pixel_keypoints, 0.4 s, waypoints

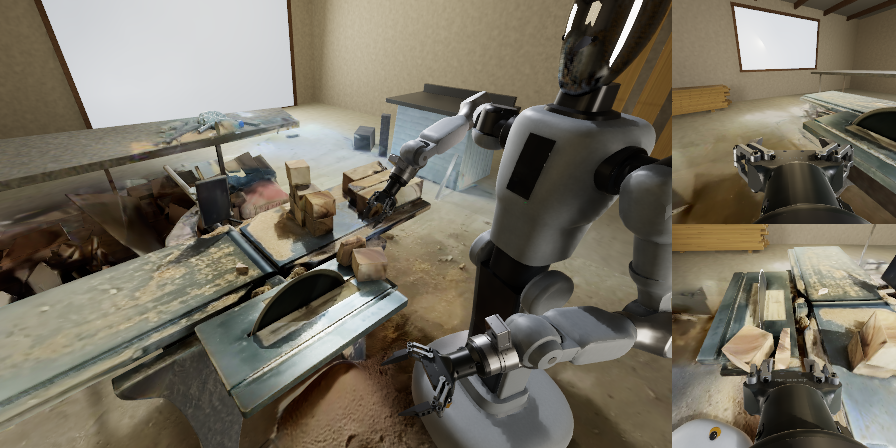R 115 -5 1141, -57 82 0, -60 -42 68, 57. L 103 318 627, -95 31 -2, -18 -51 84, 102. Camera 720, 0 -85 -53

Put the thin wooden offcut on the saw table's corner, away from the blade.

R552460495540508499527496493
